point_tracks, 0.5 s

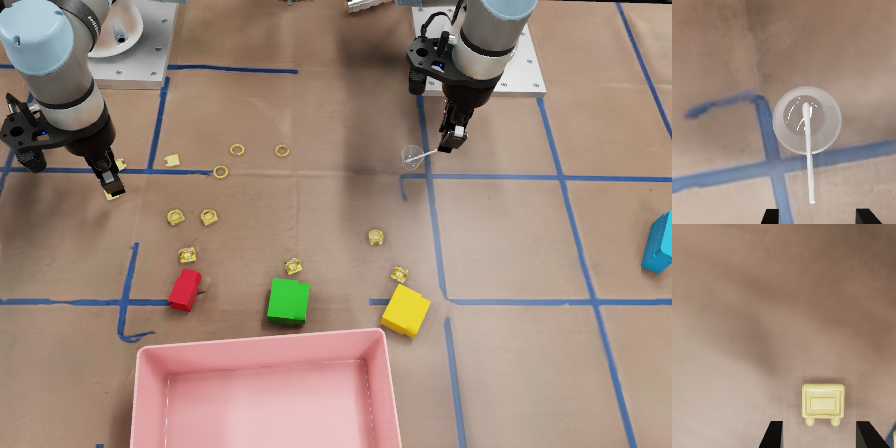R -364 -69 898, -6 49 87, -49 -77 41, 36. L 184 -144 921, -8 49 87, 16 -85 49, 36. Camera 804, 6 -49 -87
0: (88.9, 135.0, 0.794)
1: (118.8, 194.3, 0.887)
2: (107.9, 169.0, 0.909)
10: (466.7, 88.0, 0.817)
11: (447.0, 125.4, 0.935)
12: (444.9, 151.5, 0.907)

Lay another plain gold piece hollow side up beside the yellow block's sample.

0: (88.0, 134.6, 0.798)
1: (118.2, 193.7, 0.890)
2: (107.6, 168.3, 0.913)
10: (466.6, 88.1, 0.817)
11: (446.9, 125.4, 0.935)
12: (444.8, 151.6, 0.908)
